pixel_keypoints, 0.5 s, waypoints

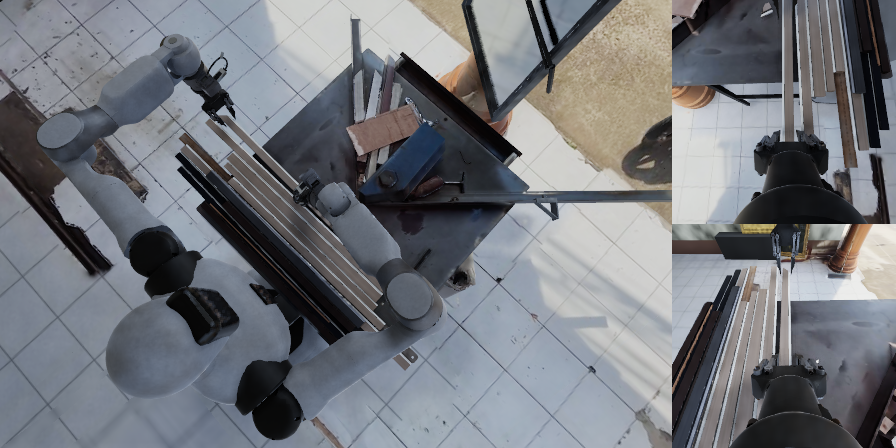R -119 -116 1254, -40 -22 89, 70 -70 15, 38. L -354 -342 1296, 18 35 92, -69 71 -14, 39. Camera 1219, 0 -20 -98

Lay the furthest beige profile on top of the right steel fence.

R475456500460451502465444498 L377313499391351501396345497
